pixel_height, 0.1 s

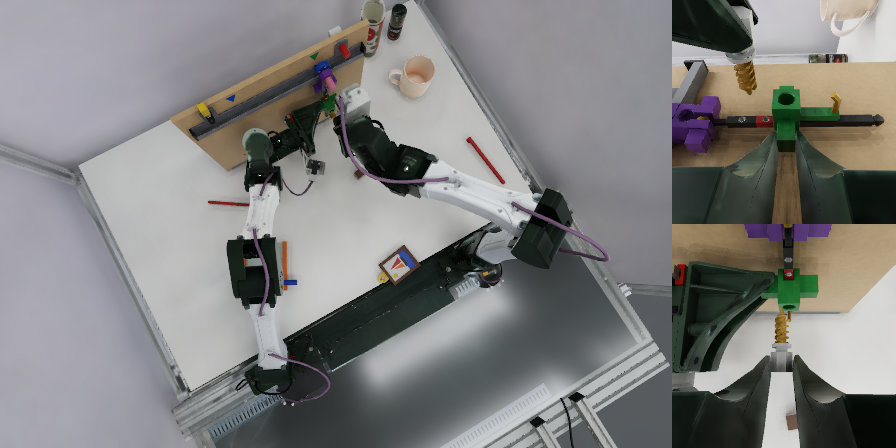R 18 766 321, -45 47 76, 87 2 50, 17. L -39 799 381, 87 0 49, 0 100 1, 14. Camera 958, 1 99 12, 100 -1 0

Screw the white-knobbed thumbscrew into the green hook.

R342127188499500496483 L318109165499501500486
